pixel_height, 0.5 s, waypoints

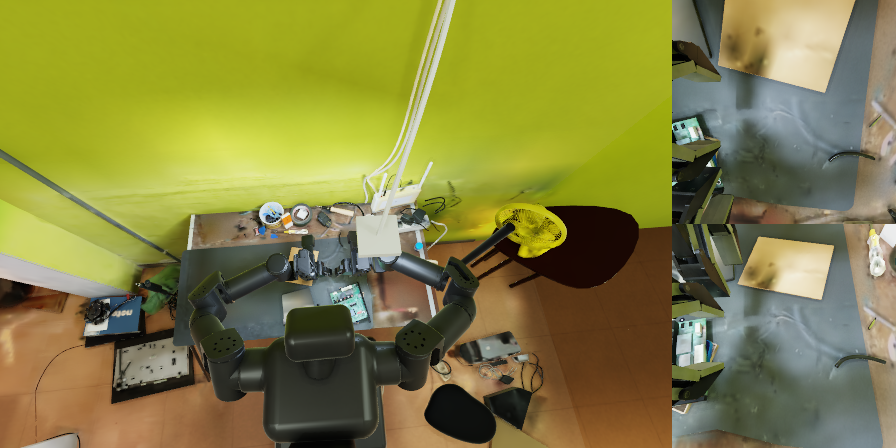R 39 1258 328, -31 95 -2, 95 31 8, 49. L -54 1267 321, 27 96 3, 96 -27 8, 62. Camera 1352, 1 92 40, 100 -1 0

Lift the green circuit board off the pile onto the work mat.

R363300094497478513501 L341307080501478492508
